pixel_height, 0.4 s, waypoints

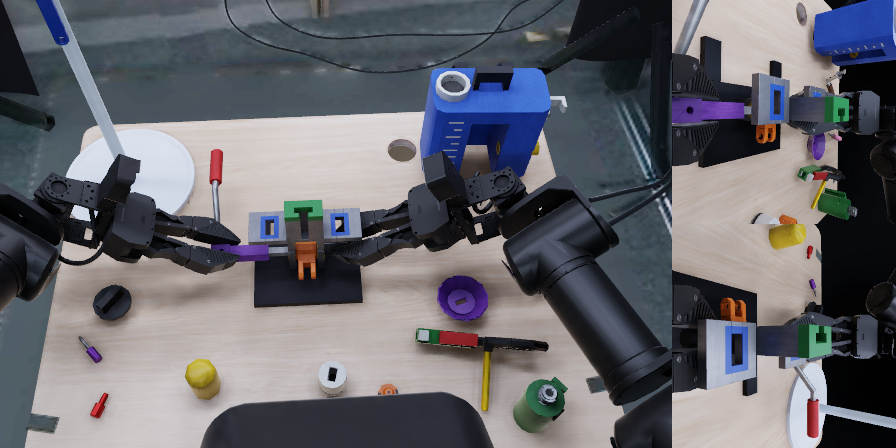R 9 854 504, -88 48 -4, -5 0 100, 18. L -157 854 495, 86 51 4, 5 -1 -100, 22. Camera 906, 0 84 54, 100 0 0

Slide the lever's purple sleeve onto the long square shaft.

R339246052500499501482 L237249054500501500478
